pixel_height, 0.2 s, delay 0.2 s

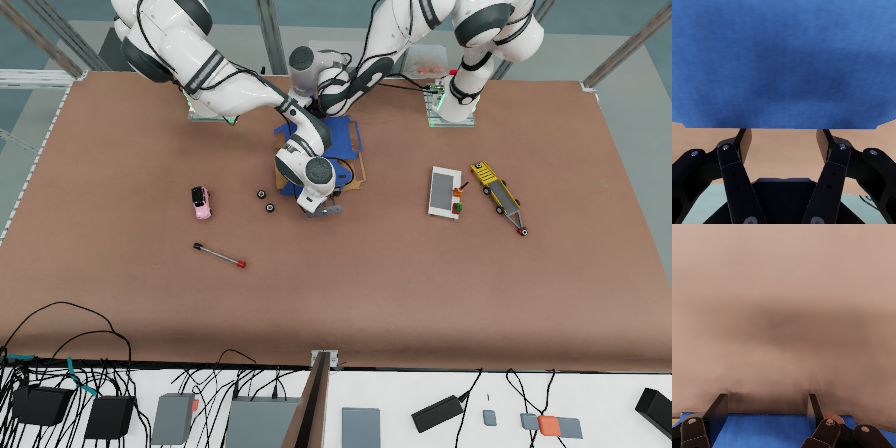R -52 923 416, -3 98 21, -99 1 -16, 70. L -106 875 764, -4 96 27, -99 0 -16, 68. Camera 932, 1 95 32, 100 -1 0

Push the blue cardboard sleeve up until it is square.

R321198009500500500499 L311118093499502500500
